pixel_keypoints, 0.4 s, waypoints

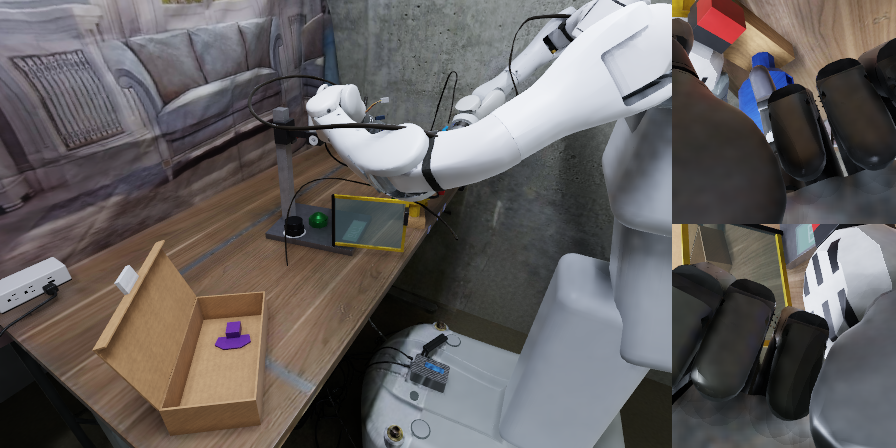R 226 -113 1013, -84 41 35, 15 -46 88, 69, tips -52 -122 237, -52 -209 237, -13 -141 136, 7 -140 130, 21 -146 122. L 144 -152 981, 11 90 42, 18 -44 88, 44, tips -64 144 220, -63 198 221, -25 149 130, -6 151 126, 10 156 118. Camera 546, 0 -86 -51

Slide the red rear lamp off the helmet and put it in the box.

R616416502576449521576440484t500501500i500500500 L548356500551414504550426496t500501500i500500500
